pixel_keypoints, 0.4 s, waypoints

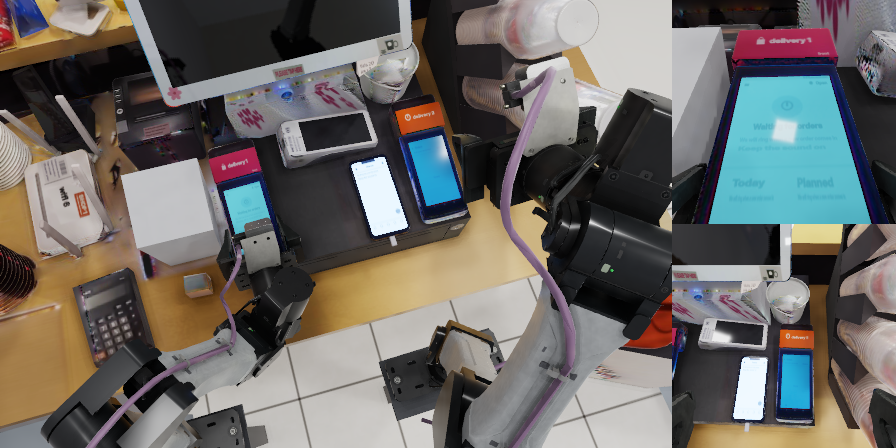R 179 -100 573, -25 -54 80, 95 -29 10, 89. L -138 10 880, -30 -79 54, 95 -28 13, 82. Camera 963, 0 -35 -94

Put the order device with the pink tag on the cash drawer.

R727443500614385500709343500 L438600505452499506396520509
